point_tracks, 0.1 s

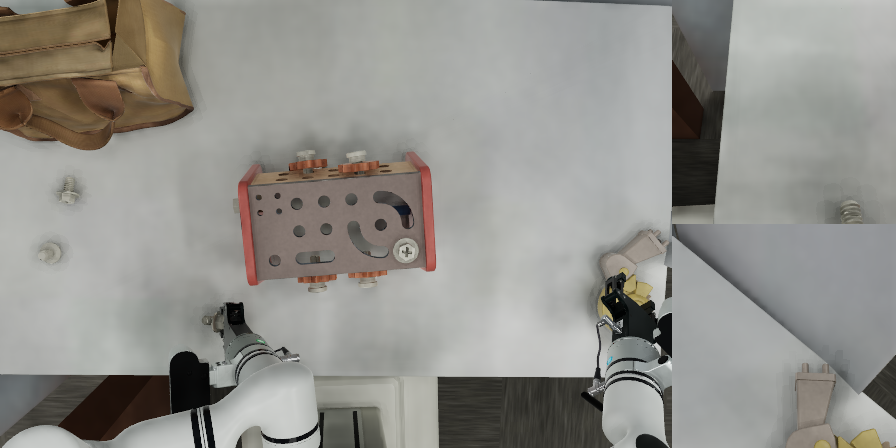R 419 102 783, 43 -41 80, 71 70 -2, 50. L -166 151 845, -37 -12 92, 3 -99 -12, 31. Camera 858, 0 13 -99
0: (632.7, 346.5, 0.687)
1: (615.1, 278.7, 0.784)
2: (651.2, 313.7, 0.783)
10: (243.9, 349.0, 0.734)
11: (227.0, 306.7, 0.842)
12: (226.9, 339.3, 0.848)

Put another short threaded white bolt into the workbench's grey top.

0: (632.7, 346.5, 0.687)
1: (615.0, 278.6, 0.784)
2: (651.5, 313.9, 0.783)
10: (242.4, 347.9, 0.729)
11: (224.7, 309.5, 0.836)
12: (224.6, 333.7, 0.841)
